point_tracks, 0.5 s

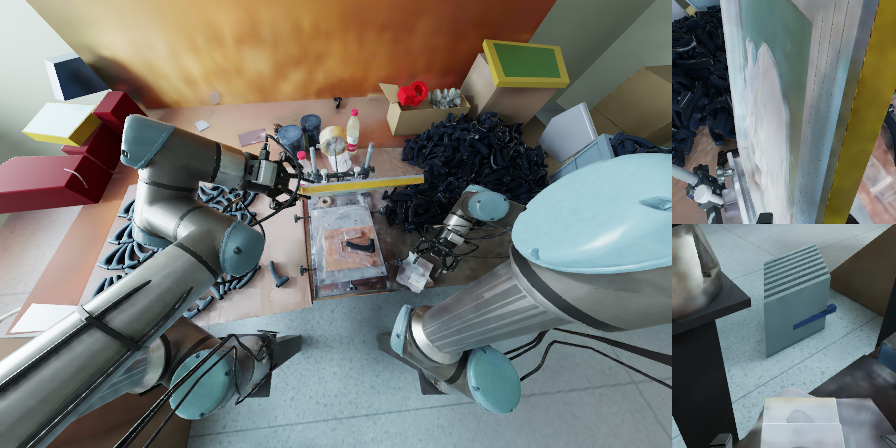R 323 166 693, -43 86 27, -83 -50 25, 82. L -76 -92 501, 67 9 74, -22 97 9, 36. Camera 741, 0 -46 -89
0: (444.4, 242.2, 0.660)
1: (438.5, 277.7, 0.680)
2: (412.0, 262.0, 0.706)
10: (264.0, 176.6, 0.413)
11: (305.0, 199.5, 0.504)
12: (309.4, 178.4, 0.499)

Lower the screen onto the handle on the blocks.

0: (439.0, 249.8, 0.667)
1: (432.3, 284.1, 0.687)
2: (408.2, 269.5, 0.711)
10: (266.3, 193.9, 0.420)
11: (306.4, 209.7, 0.515)
12: (310.6, 189.3, 0.505)
